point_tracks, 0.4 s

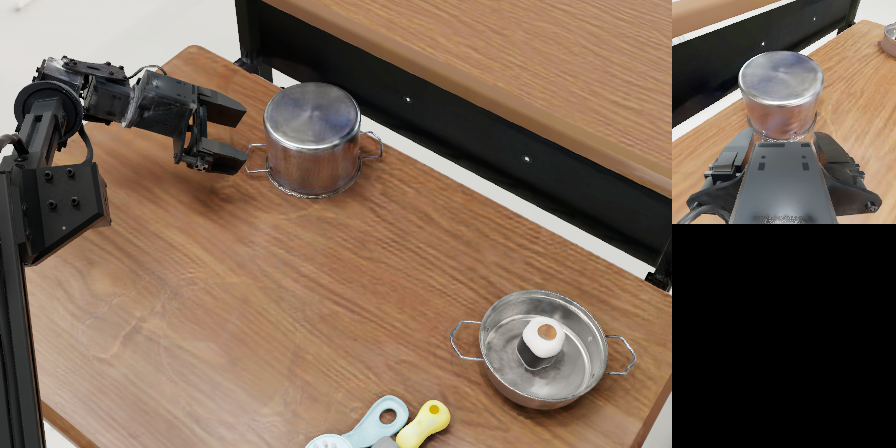R -99 -82 785, 86 23 45, 11 78 -62, 51. Camera 613, 0 -62 -78
0: (104.5, 99.3, 0.731)
1: (229.4, 110.7, 0.807)
2: (232.2, 164.9, 0.763)

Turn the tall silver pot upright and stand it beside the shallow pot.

0: (103.1, 110.1, 0.746)
1: (226.6, 115.8, 0.821)
2: (230.9, 169.6, 0.776)
